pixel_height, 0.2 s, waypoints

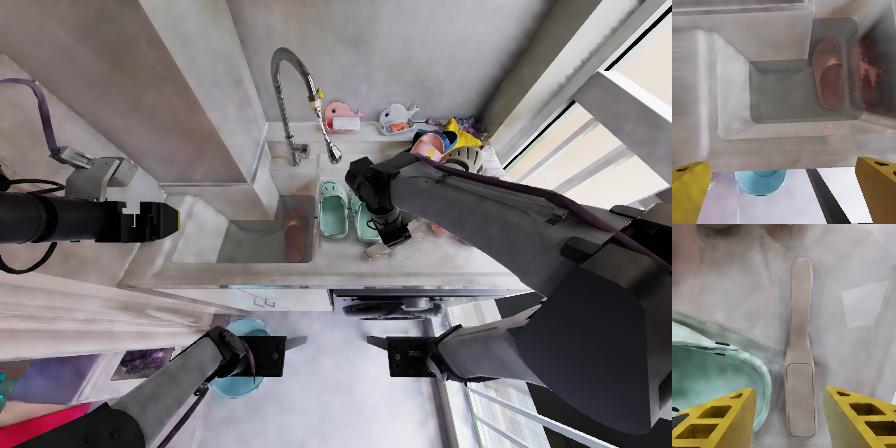R 151 449 232, 38 91 15, 33 2 -94, 41. L -357 307 180, 1 87 49, 100 -1 -1, 94. Camera 556, 0 87 49, 100 0 0

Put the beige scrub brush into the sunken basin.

R396233103498502495501 L147221249500500500501
